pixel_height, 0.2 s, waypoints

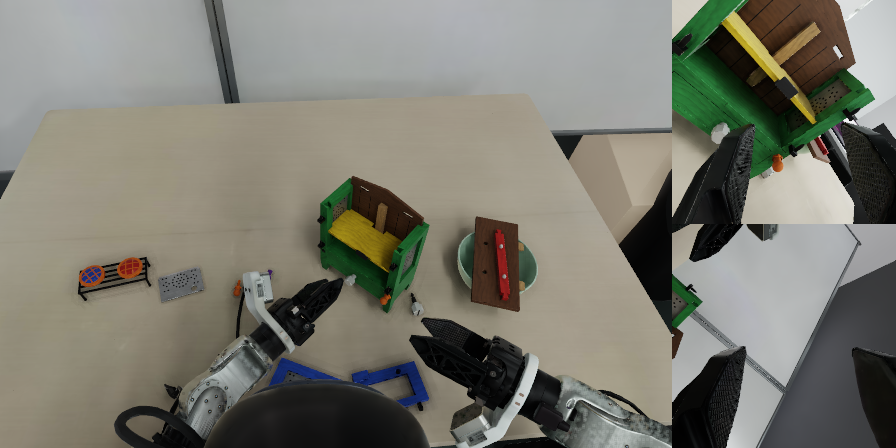R 108 438 207, -85 -1 52, -39 -66 -64, 59. L 3 550 333, 68 -7 73, 41 -79 -45, 49. Camera 671, 2 78 63, 100 -2 0

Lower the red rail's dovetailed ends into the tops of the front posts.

R427333231496502521496 L313283122517500516501
